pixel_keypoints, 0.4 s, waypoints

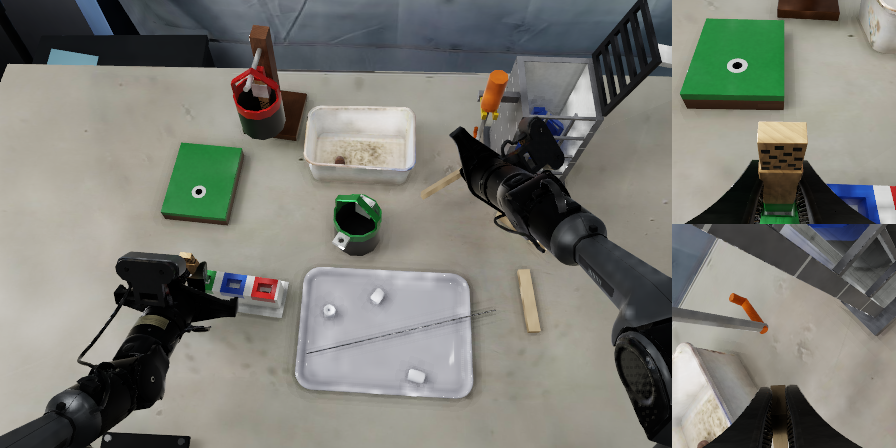R 209 -87 861, -9 -29 95, 61 74 28, 7. L -204 67 813, 11 -50 86, 99 10 -7, 17. Camera 850, -3 -44 -90

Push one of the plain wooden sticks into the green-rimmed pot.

R645418465595362444606365447 L328654504367577506354575505
